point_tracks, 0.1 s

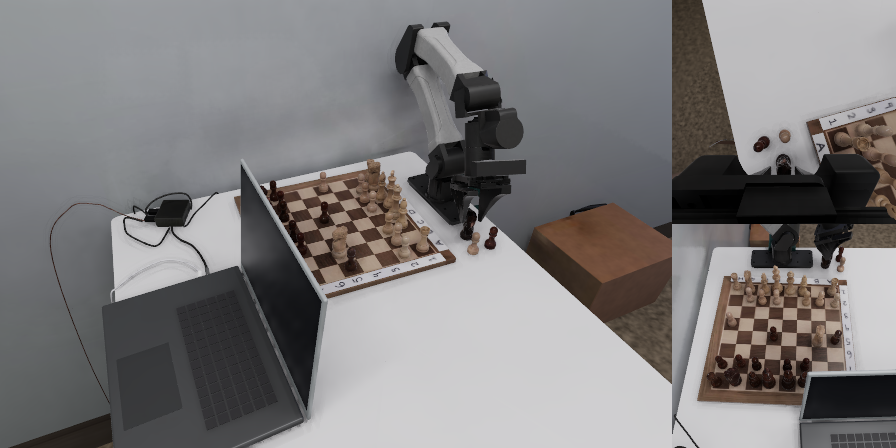R 284 -16 966, 5 98 17, -100 6 -8, 36. Camera 644, 0 -78 -62
0: (471.2, 159.2, 0.945)
1: (483.8, 215.8, 0.968)
2: (458.0, 217.4, 0.964)

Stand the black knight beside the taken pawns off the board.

0: (472.5, 152.6, 0.936)
1: (484.4, 210.0, 0.959)
2: (459.7, 211.4, 0.954)
